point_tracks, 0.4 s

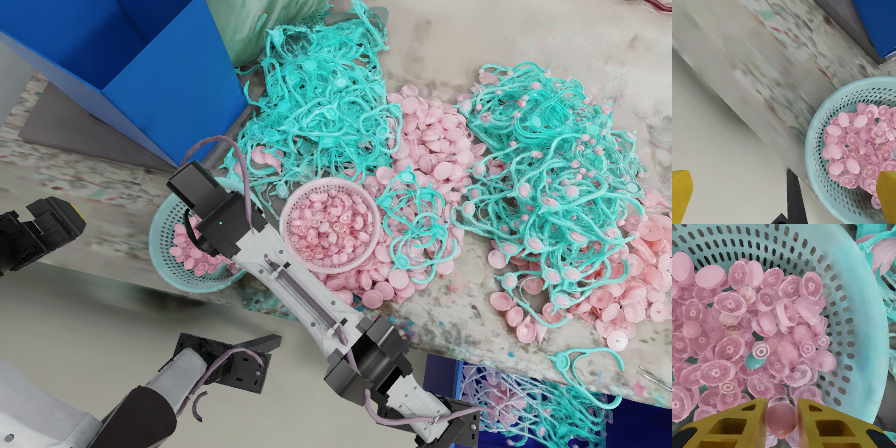R -216 -13 640, -34 -5 94, 67 -71 20, 13. L -434 22 455, -24 -13 96, 83 -53 14, 94. Camera 752, 0 -28 -96
0: (230.8, 220.2, 0.527)
1: (223.4, 223.7, 0.636)
2: (235.5, 212.0, 0.643)
10: (-40.0, 258.3, 0.339)
11: (72.7, 218.1, 0.463)
12: (-3.9, 260.8, 0.446)

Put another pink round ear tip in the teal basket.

0: (219.4, 222.6, 0.565)
1: (216.0, 225.2, 0.676)
2: (224.8, 216.1, 0.681)
10: (-39.9, 258.2, 0.339)
11: (72.8, 218.1, 0.463)
12: (-3.8, 260.6, 0.447)
